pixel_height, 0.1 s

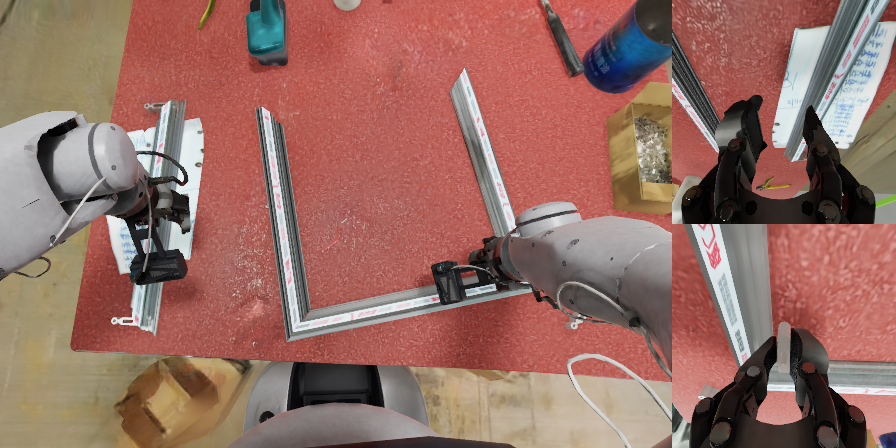R 278 727 84, 0 100 0, -22 -1 98, 13. L -279 633 156, 0 100 -1, -99 -1 -17, 38. Camera 753, 0 97 22, 100 0 0

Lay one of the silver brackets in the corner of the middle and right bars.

R485269024499501500487 L171218120500500500501
